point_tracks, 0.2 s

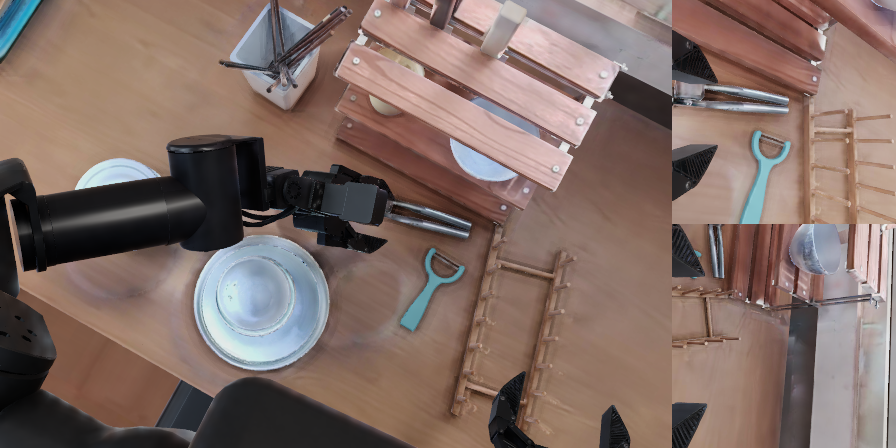R 272 189 991, 30 -66 69, 93 35 -7, 103. L 66 -7 1212, 61 15 78, -19 98 -4, 56. Camera 1275, 0 -16 -99
0: (553.3, 471.3, 0.909)
1: (516.4, 364.8, 0.995)
2: (615.2, 402.7, 0.987)
10: (330.5, 204.9, 1.118)
11: (376.3, 244.7, 1.210)
12: (386.1, 193.4, 1.213)

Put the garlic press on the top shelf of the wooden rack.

10: (336.4, 201.3, 1.122)
11: (381.2, 241.8, 1.214)
12: (392.7, 190.9, 1.216)
